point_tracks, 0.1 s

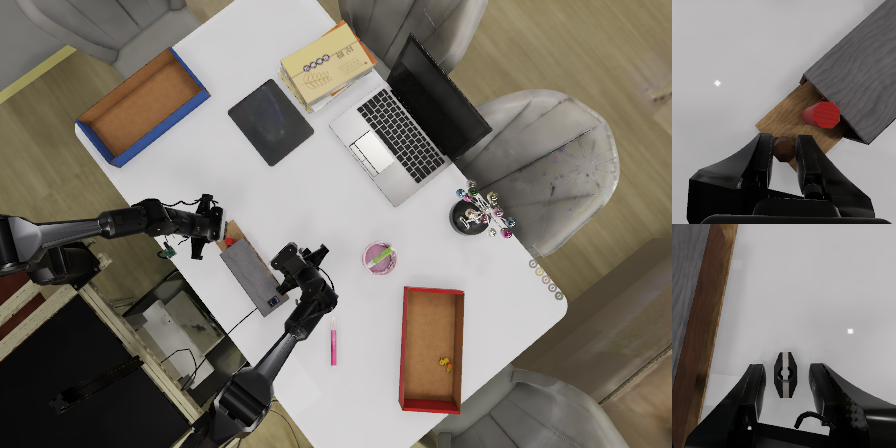R -106 94 1043, -34 -29 89, 72 -69 5, 37. L -301 15 1032, 40 13 91, -15 99 -7, 18. Camera 1063, 0 -9 -100
0: (308.5, 278.2, 0.935)
1: (287.9, 266.9, 1.041)
2: (303.5, 252.0, 1.044)
10: (186.4, 223.8, 0.923)
11: (219.4, 236.8, 1.030)
12: (221.9, 222.6, 1.033)

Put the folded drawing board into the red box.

0: (307.8, 277.3, 0.939)
1: (291.9, 261.7, 1.045)
2: (297.4, 256.4, 1.046)
10: (186.4, 223.7, 0.923)
11: (219.9, 234.1, 1.031)
12: (221.5, 225.2, 1.033)
